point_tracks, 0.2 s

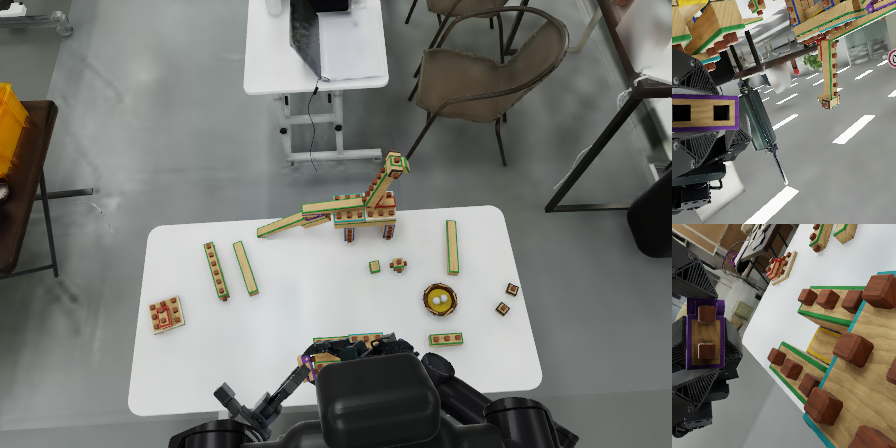R -66 361 1234, -84 26 48, 28 96 -4, 63. L -80 367 1236, 69 -72 4, 1 -4 -100, 31. Camera 1464, -1 -45 -89
0: (350.2, 360.9, 1.176)
1: (305.3, 351.0, 1.235)
2: (314.3, 382.9, 1.232)
10: (271.6, 403.8, 1.231)
11: (303.9, 371.4, 1.211)
12: (304.9, 366.3, 1.262)

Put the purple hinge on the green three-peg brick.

0: (350.0, 360.9, 1.175)
1: (307.2, 358.9, 1.233)
2: (311.8, 375.1, 1.232)
10: (271.8, 403.9, 1.232)
11: (303.7, 372.3, 1.203)
12: (305.2, 365.6, 1.270)
